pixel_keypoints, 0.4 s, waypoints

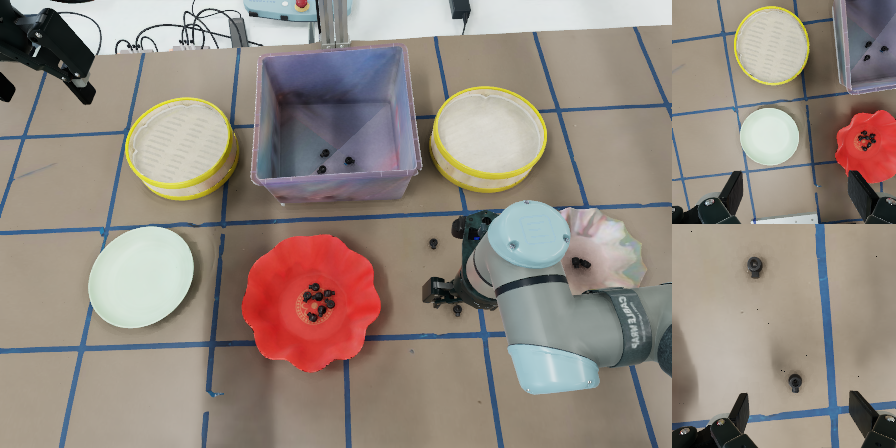R 218 137 741, 5 41 91, 100 4 -7, 89. L -314 -139 477, 5 41 91, 99 7 -8, 89. Camera 791, -5 -41 -91

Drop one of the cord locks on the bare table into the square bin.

R638598547607624537637625543 L134169499264315500171309500
